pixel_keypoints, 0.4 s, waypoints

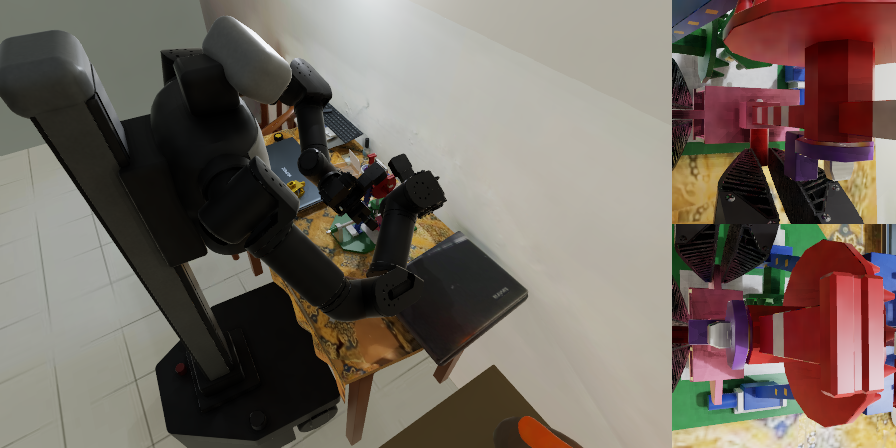R 178 -13 1181, -18 26 95, 87 -40 28, 11. L 118 4 1204, 47 37 80, 49 65 -58, 6. Camera 959, 0 -67 -74

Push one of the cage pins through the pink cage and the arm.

R572475501550498498564488503 L521479500541508497534496503
